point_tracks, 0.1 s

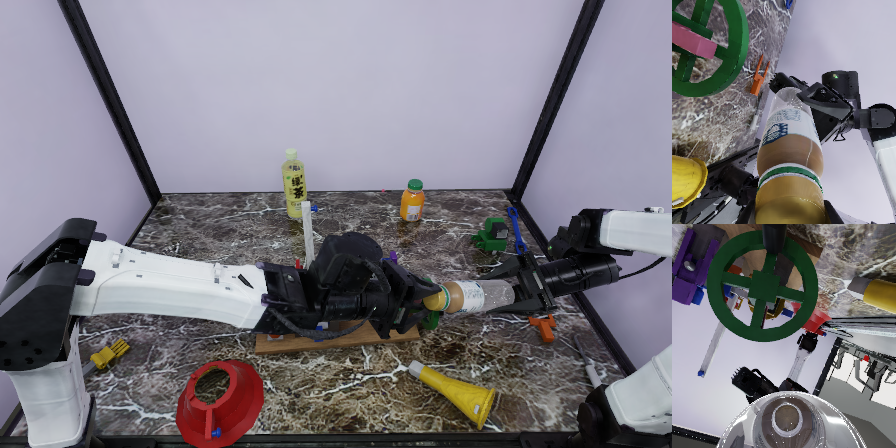R 269 125 611, -93 29 22, 17 87 -46, 52. L 149 119 553, 89 9 46, 27 -90 -35, 38. Camera 653, -1 -76 -65
0: (561.2, 277.4, 0.584)
1: (480.9, 275.9, 0.628)
2: (495.8, 315.1, 0.595)
10: (365.5, 299.5, 0.498)
11: (435.8, 283.2, 0.542)
12: (422.6, 313.1, 0.563)

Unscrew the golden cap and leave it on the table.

0: (561.6, 277.0, 0.584)
1: (482.3, 278.6, 0.624)
2: (495.1, 311.8, 0.595)
10: (362.0, 299.2, 0.496)
11: (430.7, 284.4, 0.544)
12: (422.5, 310.7, 0.556)
